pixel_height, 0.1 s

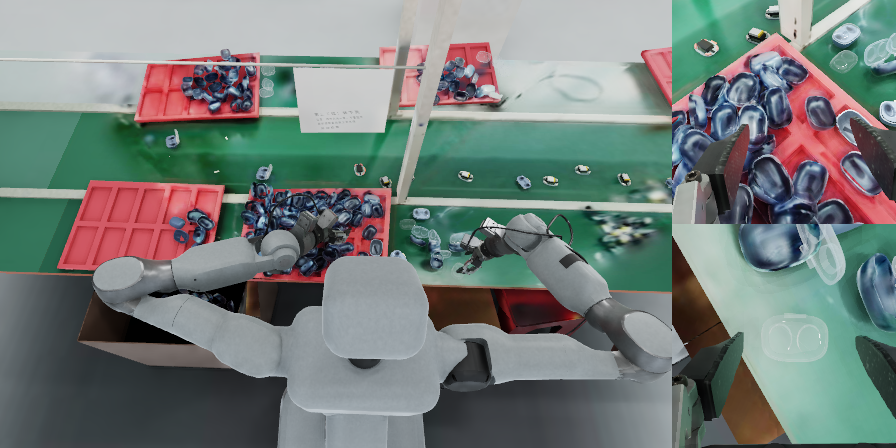R 415 1188 486, -23 97 11, 50 3 86, 74. L 14 1052 561, 51 64 57, 74 0 -67, 64. Camera 1247, 0 88 47, 100 0 0

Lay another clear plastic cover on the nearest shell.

R463265055501503500499 L342224195500500500501
